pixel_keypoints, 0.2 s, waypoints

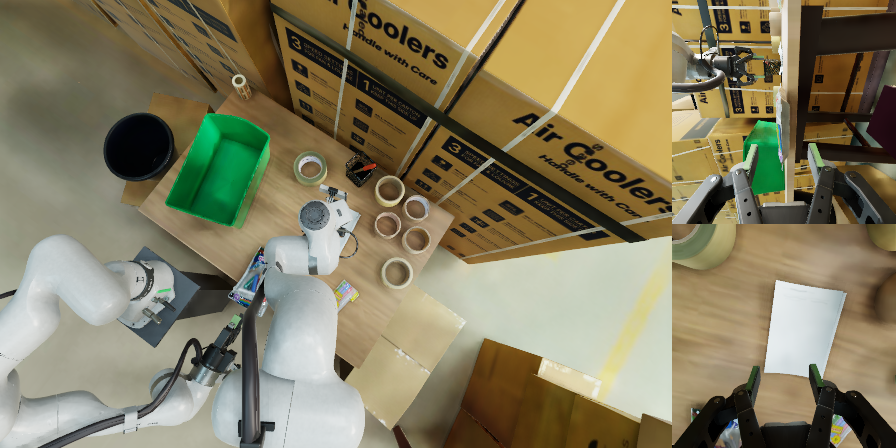R -37 15 1138, 3 10 99, 95 30 -6, 60. L -313 304 1157, 50 -85 16, 0 19 98, 61. Camera 1201, 0 -18 -98

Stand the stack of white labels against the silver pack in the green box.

R502485517492483516515495516 L384688500407637495401640503
